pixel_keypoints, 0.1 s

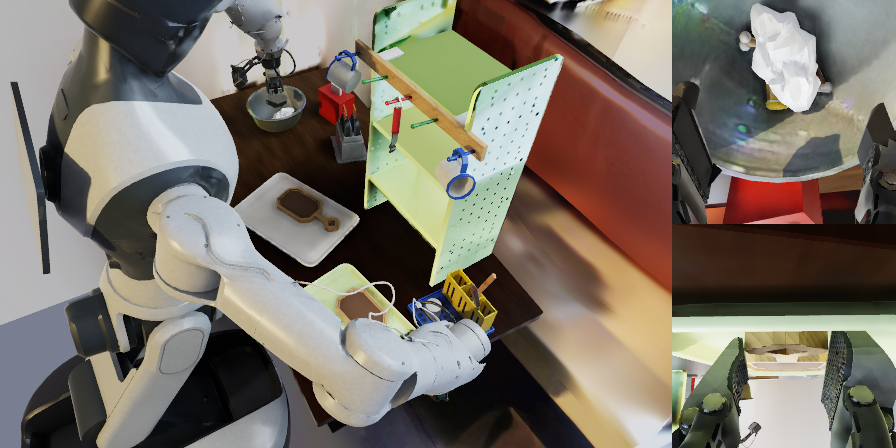R 131 272 1159, -35 19 92, -79 47 -39, 45. L -190 -398 1610, 0 65 76, -25 -74 62, 84. Camera 1077, 0 -65 -76

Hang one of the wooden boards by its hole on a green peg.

R585684500562677493555684508 L435259500436294502442325498
